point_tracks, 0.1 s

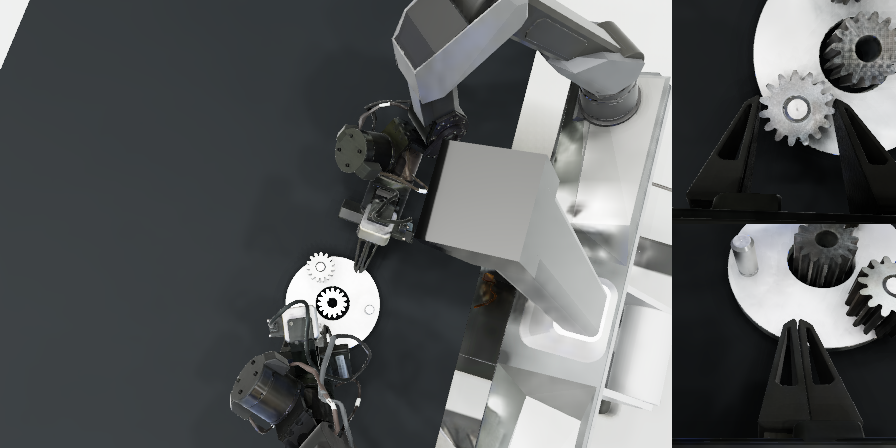R 36 61 890, -31 90 30, -94 -34 4, 0. L -39 157 863, -7 -42 90, 99 -13 2, 42. Camera 905, 0 -17 -99
0: (388.4, 190.0, 0.854)
1: (367.0, 268.0, 0.890)
2: (354.1, 263.3, 0.891)
10: (310.9, 392.3, 0.755)
11: (329.8, 332.3, 0.864)
12: (286.2, 337.9, 0.863)

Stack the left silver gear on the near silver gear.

0: (388.8, 190.2, 0.855)
1: (367.7, 267.7, 0.893)
2: (354.8, 263.0, 0.894)
10: (308.4, 389.8, 0.746)
11: (324.3, 329.8, 0.854)
12: (287.1, 334.6, 0.853)
